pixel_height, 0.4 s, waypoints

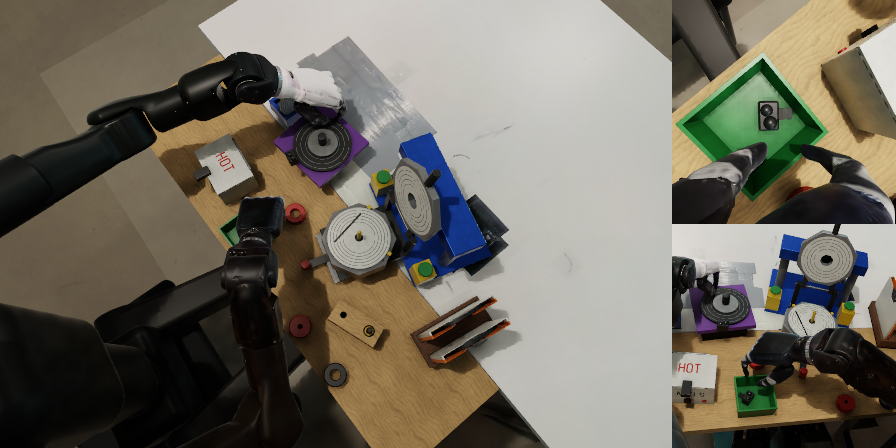R -175 860 251, -29 94 18, 4 -17 98, 23, tips -19 85 181, -20 128 191, -27 87 128, -44 92 126, -64 97 121. L -19 849 455, 15 96 -24, 94 -6 34, 0, tips -2 112 160, -3 141 166, 13 111 115, 30 104 112, 46 110 111. Camera 917, -1 96 27, 100 1 0

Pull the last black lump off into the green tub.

R261204070503487465512t500499500i500502500 L326127047499497508500t500500500i500500500
